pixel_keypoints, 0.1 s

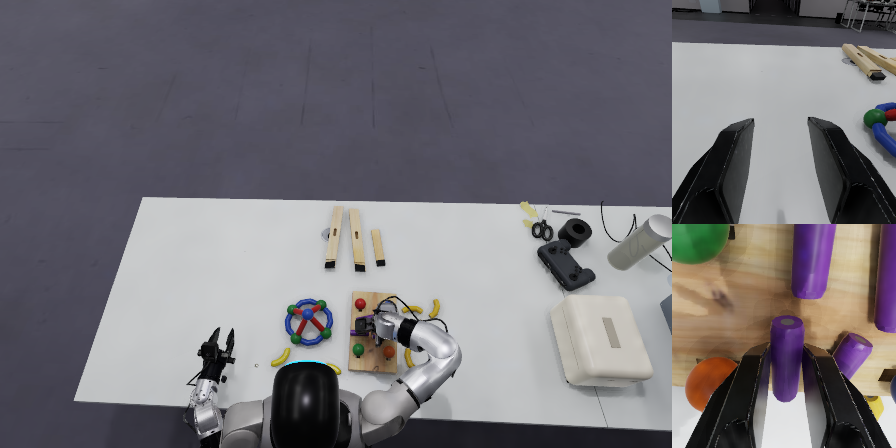R 123 315 1146, -1 54 84, 2 -84 54, 17. L -299 290 1093, 12 -74 67, 99 6 -12, 33. Camera 1184, 0 -54 -84

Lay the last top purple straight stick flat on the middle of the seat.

R549647504545672507545662499 L373726495396661497375660495
